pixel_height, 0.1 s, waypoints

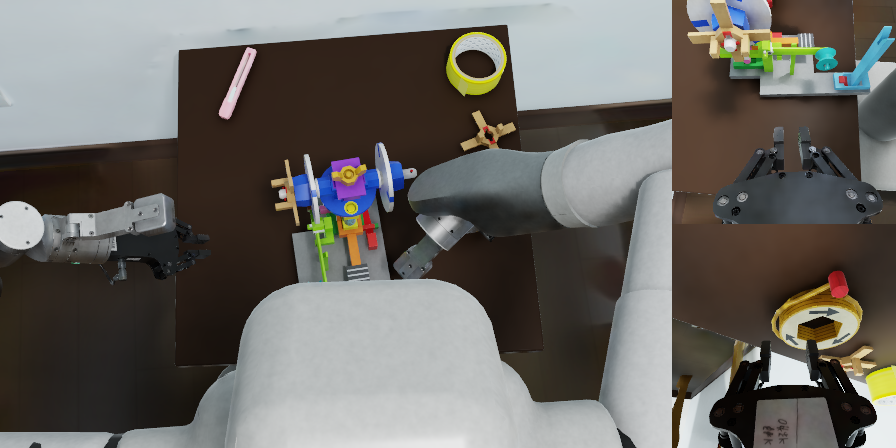R 223 1237 379, 28 92 26, -66 0 75, 31. L -187 1099 293, 78 62 12, 15 0 -99, 13. Camera 1291, 0 96 28, 100 0 0

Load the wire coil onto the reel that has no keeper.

R480217038500501500499 L199247191500500501500
